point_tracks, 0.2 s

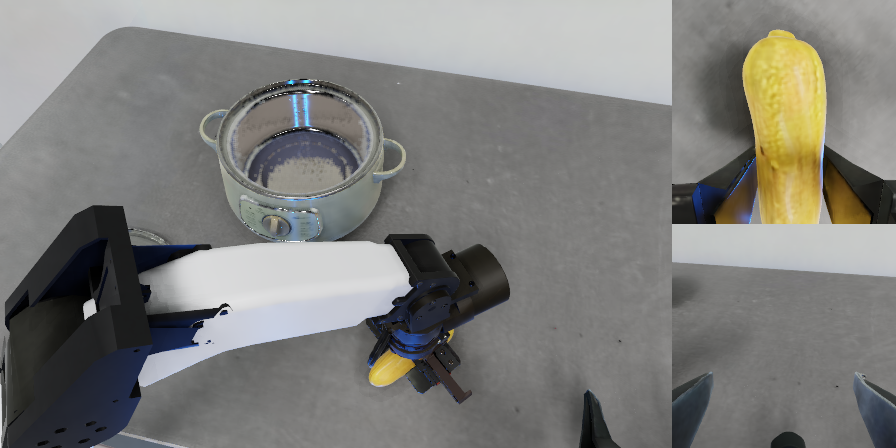R 304 185 461, 6 -66 75, 100 6 -2, 87. L 95 166 588, 12 47 87, 57 69 -45, 34. Camera 604, 0 -56 -83
0: (701.0, 549.1, 0.372)
1: (583.3, 403.4, 0.463)
2: (690.5, 411.2, 0.460)
10: (412.2, 327.4, 0.484)
11: (423.3, 370.6, 0.576)
12: (396.4, 336.6, 0.601)

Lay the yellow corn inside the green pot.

0: (701.1, 549.1, 0.372)
1: (583.4, 403.4, 0.462)
2: (690.6, 411.2, 0.460)
10: (401.8, 294.2, 0.452)
11: (409.1, 331.5, 0.553)
12: (398.1, 319.0, 0.562)
